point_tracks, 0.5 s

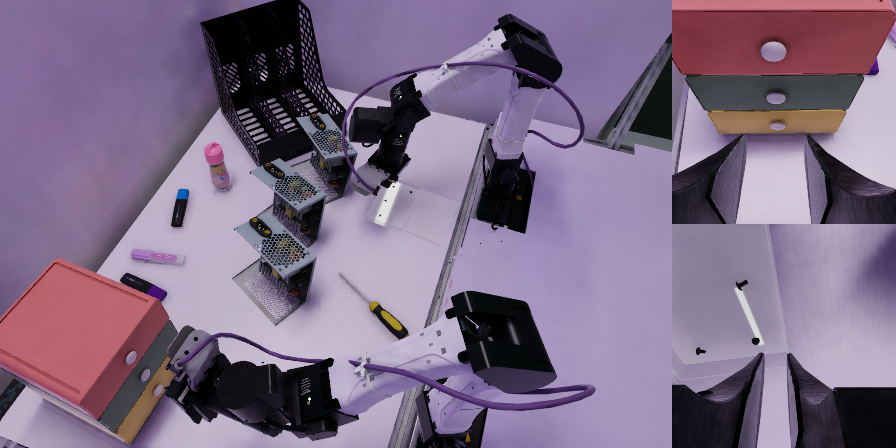R 124 -108 1215, -14 63 76, -84 -48 25, 15. L -237 229 757, -89 -21 39, 42 -73 55, 38. Camera 942, 0 -60 -80
0: (399.5, 141.0, 1.124)
1: (394.1, 182.2, 1.211)
2: (381.6, 175.5, 1.220)
10: (243.3, 405.7, 0.710)
11: (188.5, 360.1, 0.773)
12: (165.6, 394.8, 0.741)

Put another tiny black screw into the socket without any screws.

0: (399.5, 143.6, 1.129)
1: (396.5, 185.3, 1.213)
2: (384.2, 179.4, 1.223)
10: (243.3, 405.8, 0.710)
11: (188.4, 360.2, 0.773)
12: (165.7, 394.7, 0.741)
